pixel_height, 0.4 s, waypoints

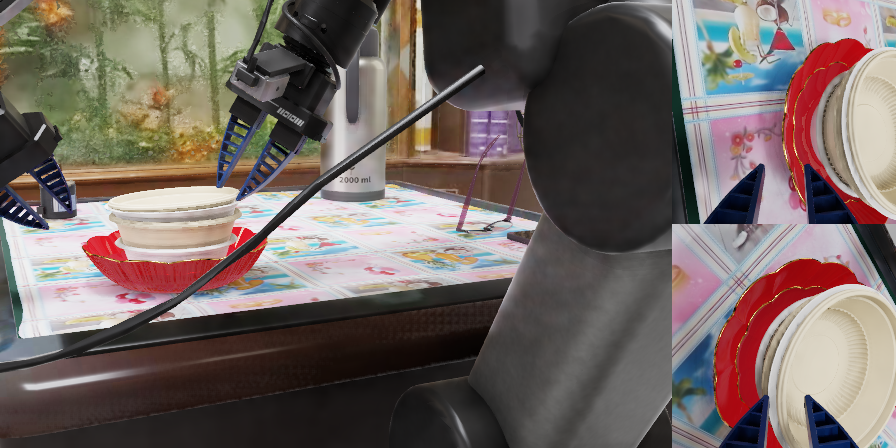R -109 108 833, -51 86 -2, -82 -48 31, 22. L -293 134 787, 33 71 63, 81 -55 20, 25. Camera 222, 0 18 98, 100 0 0

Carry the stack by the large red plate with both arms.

R267163136511481504501 L052213089500500500501
